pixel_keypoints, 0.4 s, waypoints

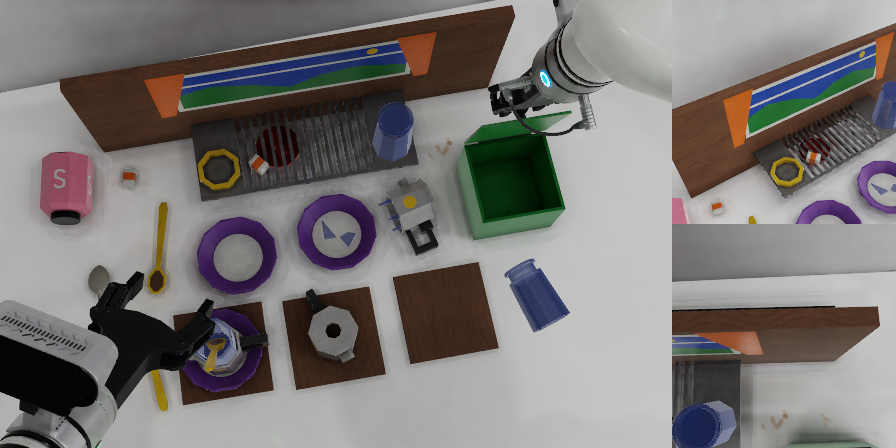R 188 -123 846, -4 5 100, 98 -18 5, 28. L -152 70 753, 28 -46 84, 93 35 -11, 62. Camera 929, 0 -29 -96

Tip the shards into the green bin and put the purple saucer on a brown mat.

R724266478661316481712303482 L265739500374640500292591500
